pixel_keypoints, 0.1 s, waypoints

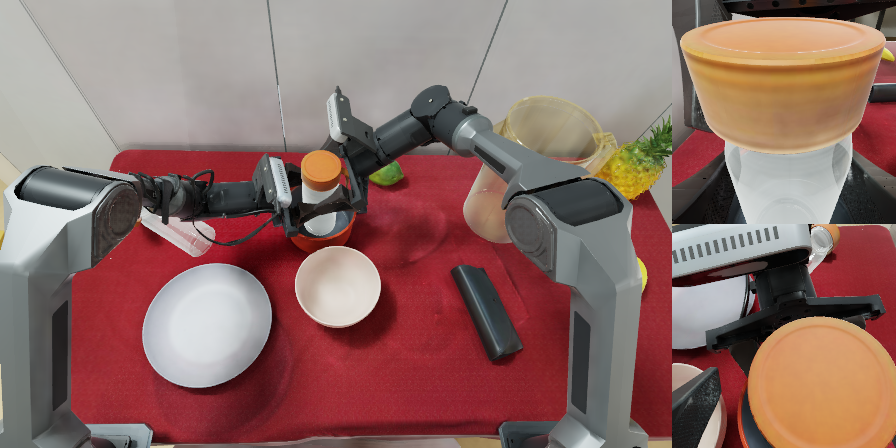R -28 -70 681, -79 41 45, -10 -82 56, 99. L -28 -57 727, 93 -9 36, 26 84 -48, 62. Camera 702, 2 -53 -85

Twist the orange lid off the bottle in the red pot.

R545372474485464482481378477 L419460502489478506480432499
